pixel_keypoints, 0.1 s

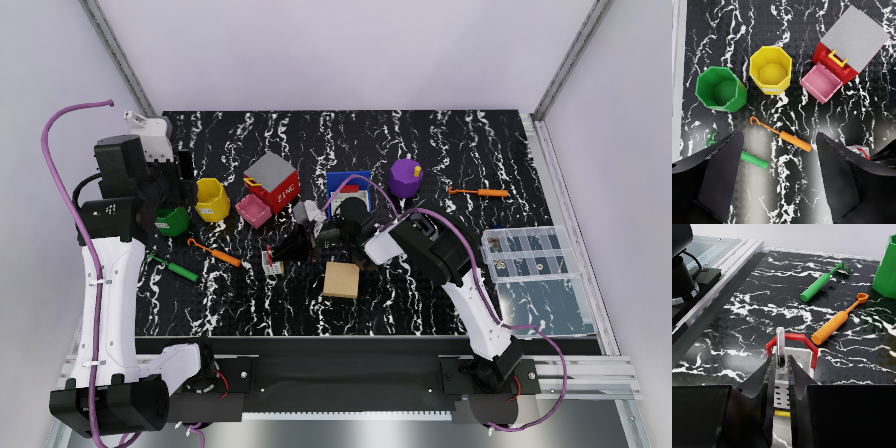R -134 71 959, -96 24 -17, -29 -82 49, 5. L -306 -74 816, 1 -41 91, 100 -1 -1, 61. Camera 952, -1 -51 -86

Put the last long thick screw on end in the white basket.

R492527501443552503440542500 L318478500366443500321444500
